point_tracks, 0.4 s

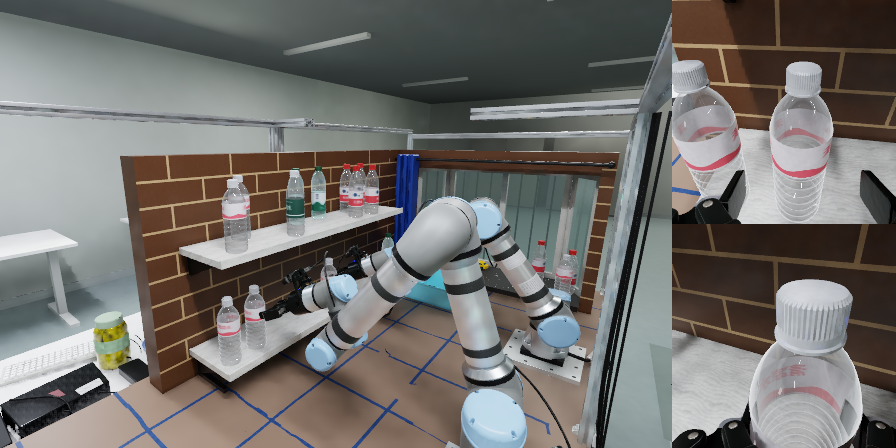R -38 232 1430, -87 36 33, 27 -22 94, 66. L -211 273 1113, -78 31 54, 50 -19 84, 88. Camera 774, 0 -97 -22
0: (352.7, 271.8, 1.390)
1: (323.4, 284.9, 1.390)
2: (329.6, 277.1, 1.471)
10: (296.9, 302.7, 1.048)
11: (280.4, 303.4, 1.158)
12: (257.9, 316.9, 1.067)

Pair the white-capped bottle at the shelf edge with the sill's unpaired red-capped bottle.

0: (367.5, 260.9, 1.364)
1: (338.9, 272.4, 1.383)
2: (341.9, 268.5, 1.426)
10: (296.9, 302.6, 1.048)
11: (280.3, 303.4, 1.158)
12: (257.9, 316.9, 1.067)
